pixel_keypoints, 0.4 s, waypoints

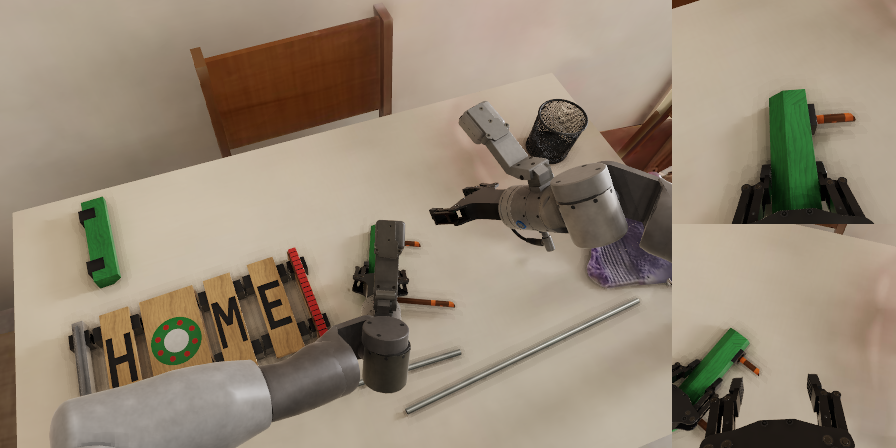R 180 -32 799, -37 -5 93, 83 -48 30, 61. L 75 77 889, 7 -34 94, 100 7 -5, 40. Camera 811, 0 -53 -85

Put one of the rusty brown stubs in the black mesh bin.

R667462511592476501628444506 L546609474551559479539558476
